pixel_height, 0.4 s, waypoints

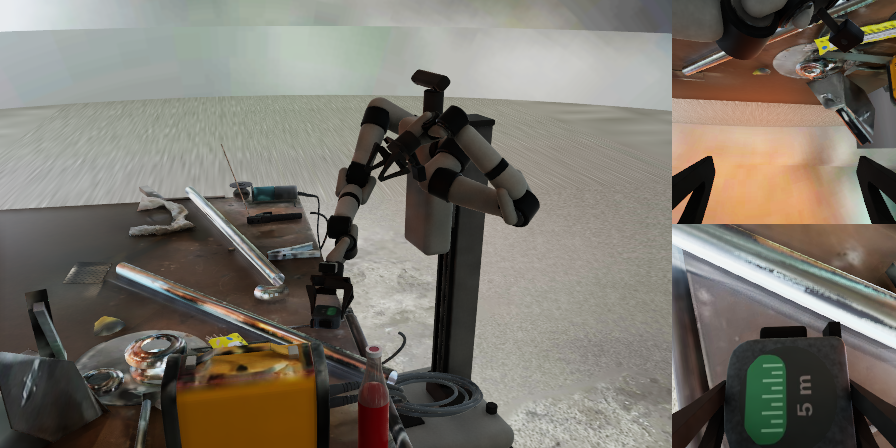R -21 762 1426, -11 69 -72, -99 -1 14, 71. L 101 436 1581, -74 63 -25, 33 1 -95, 89. Camera 816, 0 34 94, 100 0 0

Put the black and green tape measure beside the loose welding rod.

R330320043498499499489
